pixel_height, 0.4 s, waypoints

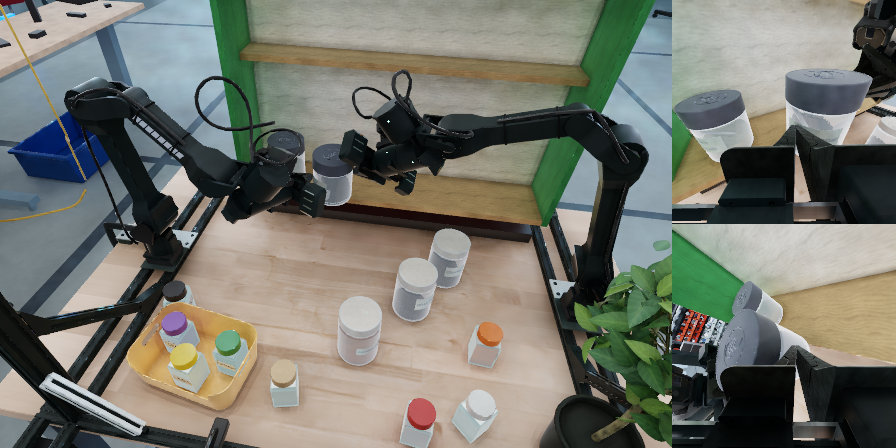R 52 490 729, -58 60 55, 78 61 16, 0. L -53 499 716, 59 22 78, 79 2 -61, 0. Camera 717, 1 66 75, 100 -1 0

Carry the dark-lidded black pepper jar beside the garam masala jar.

R350151228502497501500 L310159217500484499500
